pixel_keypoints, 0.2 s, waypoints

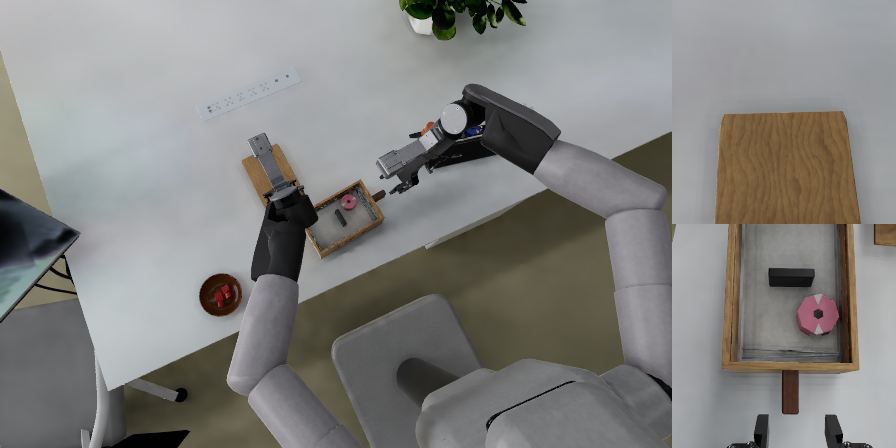R 131 -101 1040, -45 43 79, -50 -85 18, 36. L -148 -92 1111, -24 -22 95, 88 -45 11, 16. Camera 1120, 0 -22 -98

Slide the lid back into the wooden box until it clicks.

R575409524556462525543430526 L439465481440450483433454485
